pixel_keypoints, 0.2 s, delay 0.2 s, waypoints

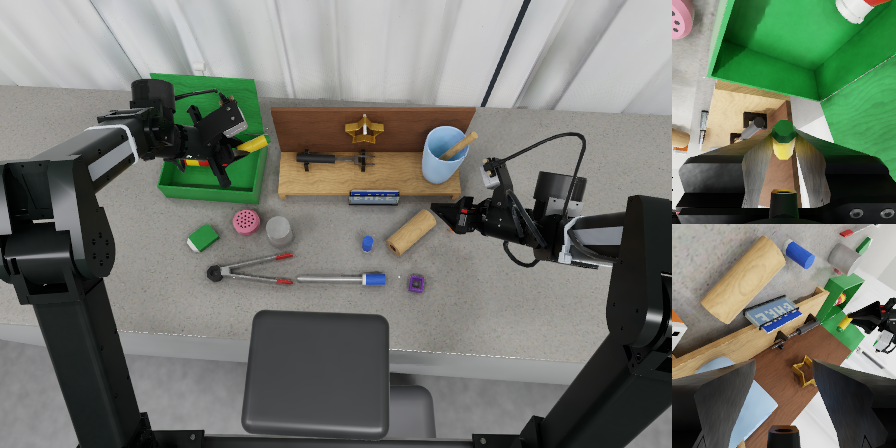R 190 -27 746, -72 -23 65, -68 1 -74, 51. L -181 -143 818, 60 -5 80, -43 -86 26, 20. Camera 814, -2 -37 -93

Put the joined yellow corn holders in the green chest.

R702544625650484578629522610 L347376574392376568396392577
